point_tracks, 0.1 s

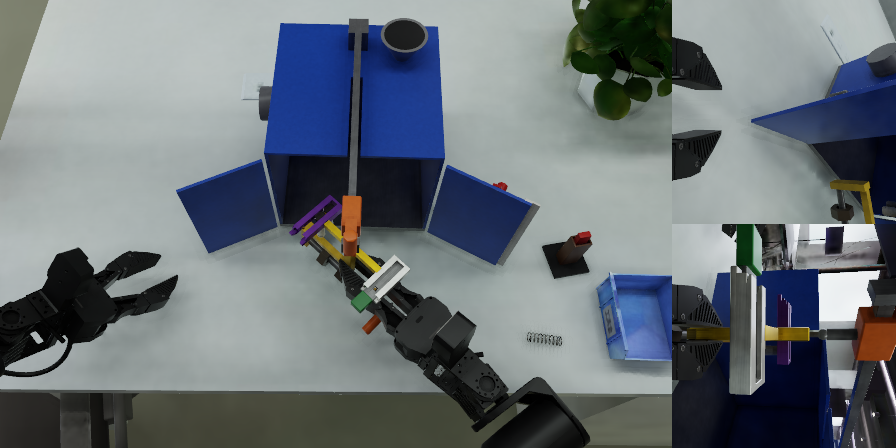R 21 62 837, -70 -60 39, 72 -62 31, 12. L -280 77 892, 49 -26 83, 67 73 -16, 40. Camera 871, -1 -46 -89
0: (409.9, 318.8, 0.791)
1: (342.3, 272.1, 0.832)
2: (357.5, 258.2, 0.842)
10: (97.6, 300.9, 0.792)
11: (172.4, 286.4, 0.887)
12: (149.4, 258.8, 0.897)

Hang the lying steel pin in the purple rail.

0: (409.9, 318.8, 0.791)
1: (345.3, 269.5, 0.834)
2: (354.7, 260.8, 0.840)
10: (68.9, 296.2, 0.786)
11: (141.3, 287.8, 0.891)
12: (117.1, 261.2, 0.900)
